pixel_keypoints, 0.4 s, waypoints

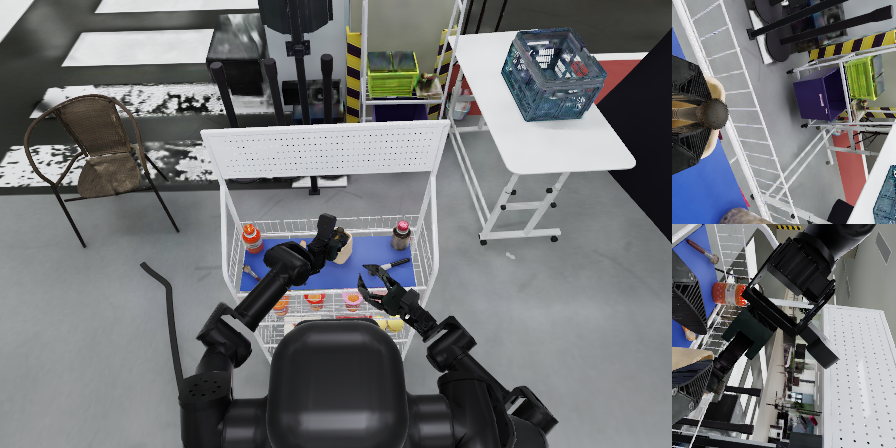R 83 152 1214, -72 -56 40, 68 -66 31, 37. L 15 35 1381, 33 -28 90, 92 31 -24, 14. Camera 1277, -2 -57 -82

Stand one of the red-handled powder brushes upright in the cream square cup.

R558610502522584503536562505 L492533502510519501499513503
